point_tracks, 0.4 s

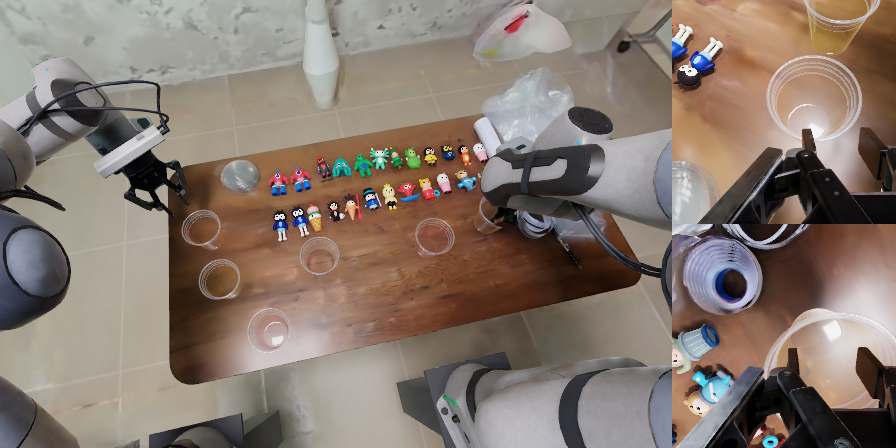R 401 -28 851, 0 40 92, -30 87 -38, 49. L -376 -40 807, 44 73 52, -73 63 -26, 40. Camera 852, 0 -39 -92
0: (520.1, 189.1, 0.741)
1: (498.1, 201.1, 0.864)
2: (494.7, 225.0, 0.838)
10: (140.1, 165.5, 0.744)
11: (166.7, 214.8, 0.799)
12: (188.2, 199.3, 0.815)

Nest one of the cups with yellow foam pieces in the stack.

0: (540.1, 171.6, 0.664)
1: (514.5, 187.4, 0.787)
2: (507.2, 212.4, 0.762)
10: (145.3, 168.1, 0.719)
11: (165.9, 217.0, 0.789)
12: (189.8, 203.8, 0.802)
